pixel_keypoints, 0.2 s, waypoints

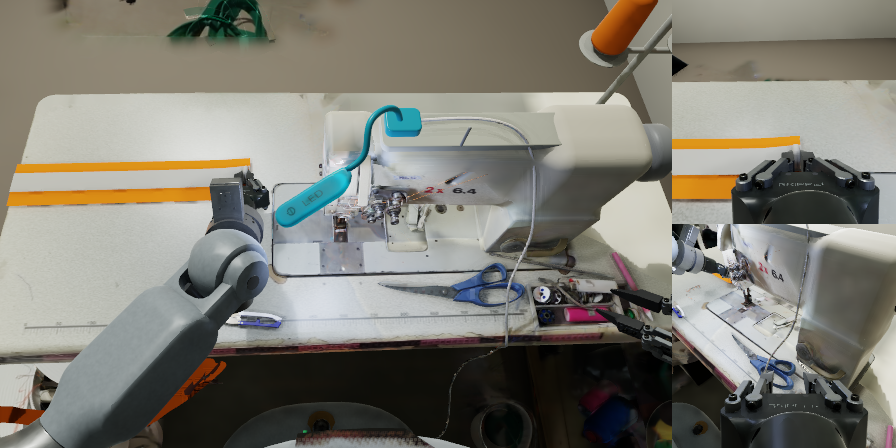R 366 104 619, -58 -26 77, 71 -63 32, 36. L -164 -93 847, -9 -51 86, 100 -4 8, 9. Camera 756, 5 -41 -91

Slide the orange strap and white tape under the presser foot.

R872679501763641499786594501 L405468497416420497404421497
